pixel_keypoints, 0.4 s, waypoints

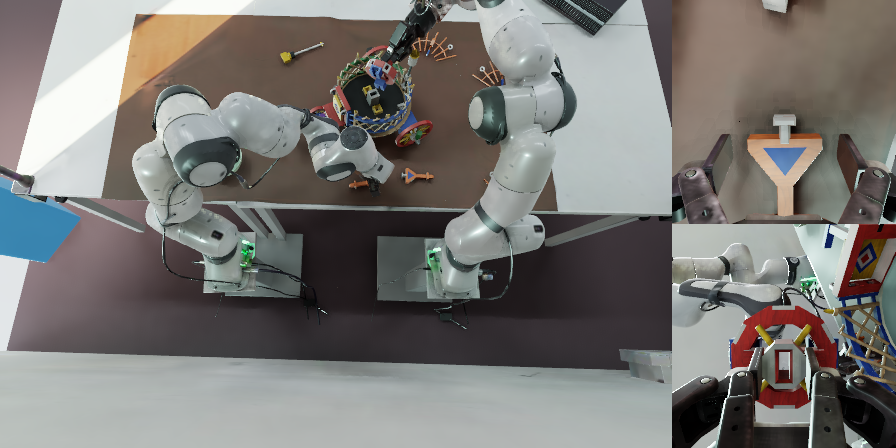R 146 -468 993, -65 74 15, 28 6 96, 35. L 136 -151 1209, 26 21 94, 16 95 -25, 80. Camera 1142, 0 -25 -97

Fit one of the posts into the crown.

R579207500550256517551261484 L533418500542458499536415501
